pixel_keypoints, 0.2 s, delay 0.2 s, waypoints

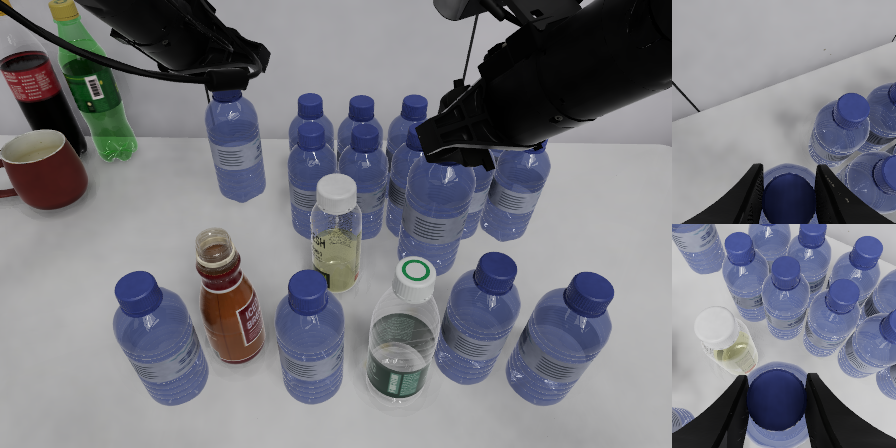R 95 -71 380, -34 13 93, 87 -33 36, 29. L -117 -162 493, 27 9 96, 92 28 -28, 29. Camera 440, 1 -72 -70

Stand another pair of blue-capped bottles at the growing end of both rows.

R741223443598329468627315450 L359187616428267596407260584
